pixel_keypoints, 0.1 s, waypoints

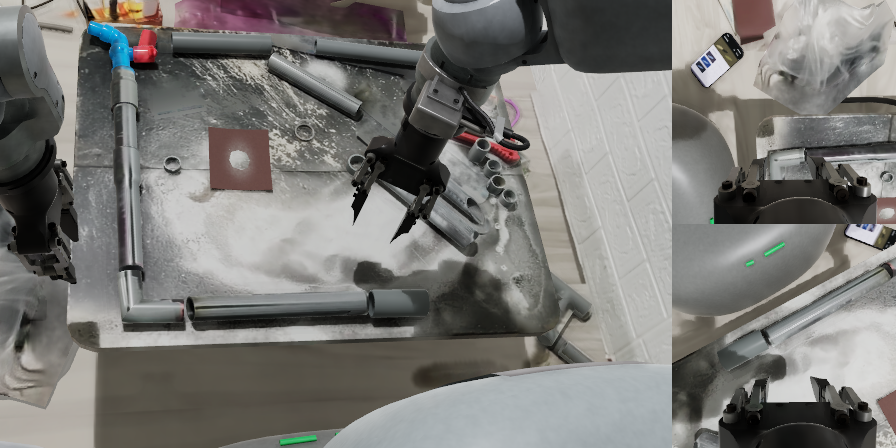R 45 3 894, -30 63 71, -91 -42 -1, 46. L -256 31 755, -2 47 88, -11 -88 46, 44. Camera 841, 22 -47 -85

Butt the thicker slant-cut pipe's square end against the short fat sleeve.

R582386506576507511518481504 L199456501240502502236598499
